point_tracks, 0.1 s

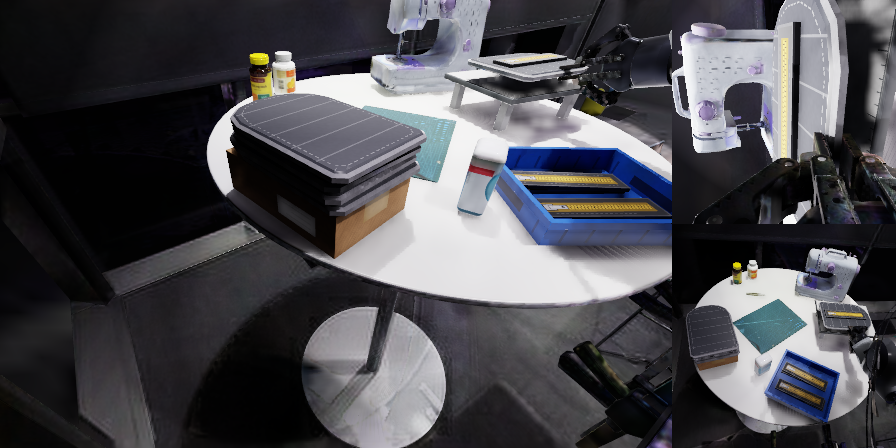R 455 -297 633, -46 -27 85, 13 92 37, 15. Camera 273, 4 -78 -63
0: (646.0, 63.2, 0.532)
1: (569.4, 62.4, 0.627)
2: (567.0, 81.9, 0.640)

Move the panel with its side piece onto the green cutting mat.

0: (634.0, 58.2, 0.519)
1: (553.3, 64.8, 0.613)
2: (552.6, 76.2, 0.621)
